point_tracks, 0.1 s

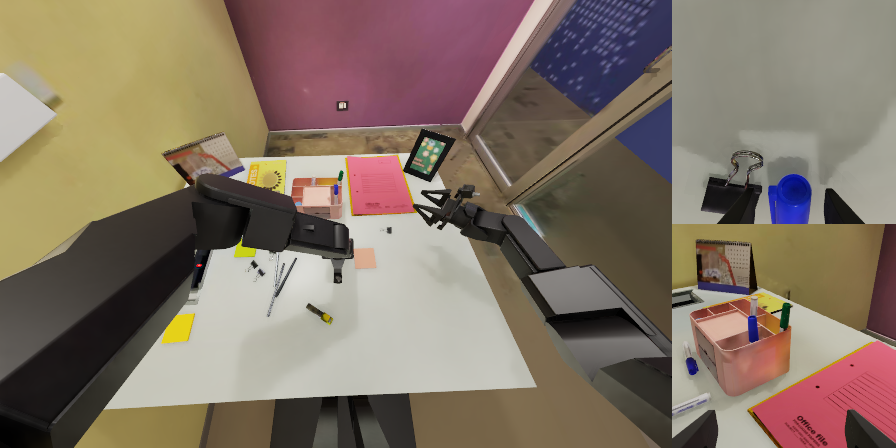R 260 -74 573, -82 -46 35, 57 -71 41, 60. L 6 93 686, 0 17 99, -100 0 0, 32. Base. Camera 661, 0 -50 -87
0: (462.5, 217.5, 0.531)
1: (415.9, 208.7, 0.557)
2: (426.0, 191.5, 0.590)
10: (337.7, 248.2, 0.567)
11: (330.4, 249.5, 0.686)
12: (344.8, 249.5, 0.686)
base: (0.000, 0.000, 0.000)

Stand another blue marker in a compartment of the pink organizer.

0: (462.4, 217.6, 0.532)
1: (415.7, 208.9, 0.557)
2: (426.0, 191.6, 0.590)
10: (337.2, 247.7, 0.568)
11: (330.6, 249.2, 0.687)
12: (343.3, 249.1, 0.687)
